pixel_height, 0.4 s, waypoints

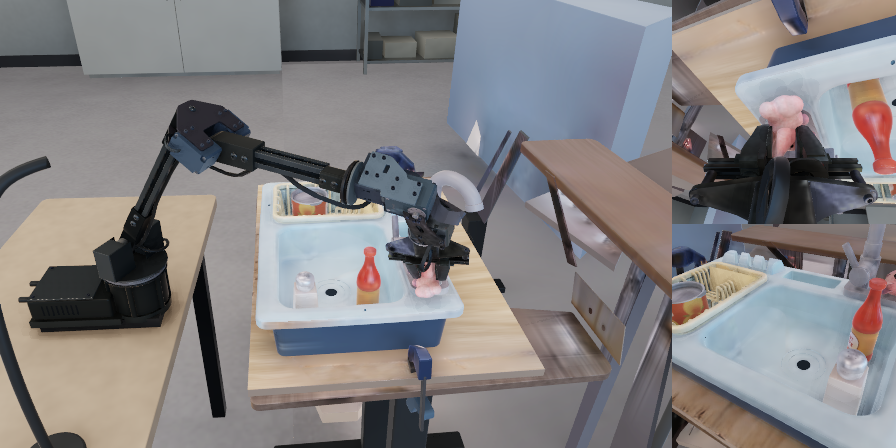R 123 406 571, 20 87 45, -96 10 25, 19. Camera 530, 0 51 86, 100 0 0

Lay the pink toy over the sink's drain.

R426242173500502500481
